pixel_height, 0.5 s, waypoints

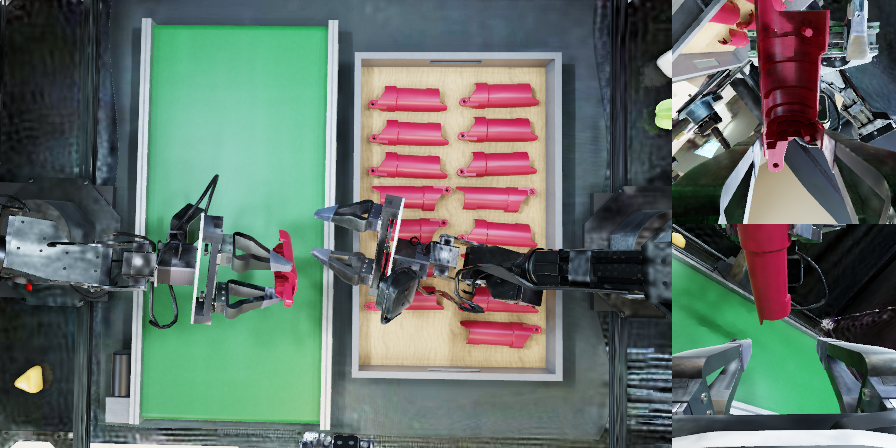R -40 750 7, -98 8 19, 11 -58 81, 58. L -88 688 -50, 96 29 -7, 23 -58 78, 38. Camera 885, -3 100 3, 100 3 0

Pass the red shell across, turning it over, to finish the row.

R312246157500500502501 L275277219496495485462
